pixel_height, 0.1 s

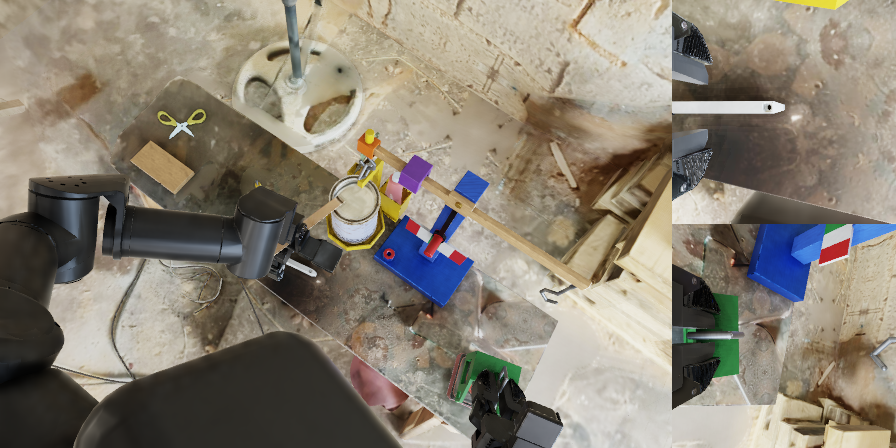R 293 853 21, 26 68 69, 93 2 -36, 12. L -112 966 286, -3 100 1, -44 0 -90, 42. Camera 995, 0 93 36, 100 0 0

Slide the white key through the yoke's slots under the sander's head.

R497381142500500500488 L278255029492499484501
